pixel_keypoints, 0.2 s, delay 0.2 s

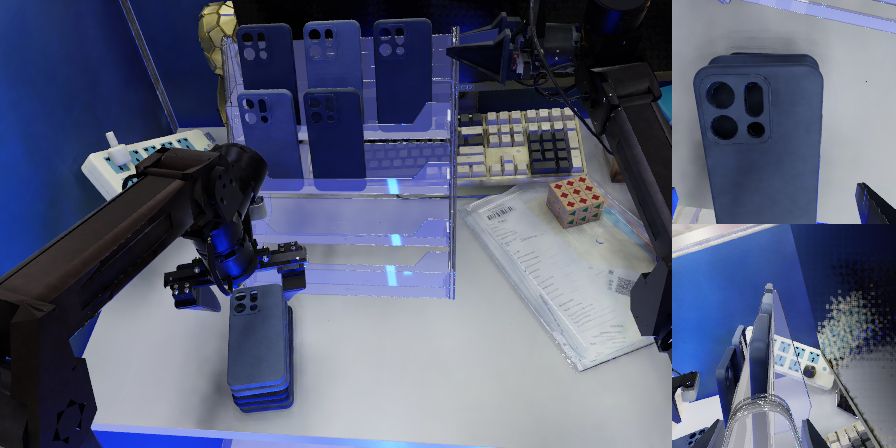R 151 -222 796, -99 -6 16, 17 -52 84, 41. L -108 97 806, 13 57 81, 99 -16 -5, 87. Camera 766, -12 -66 -74

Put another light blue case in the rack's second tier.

R718240500619245509620229492 L391542516458620505372640502
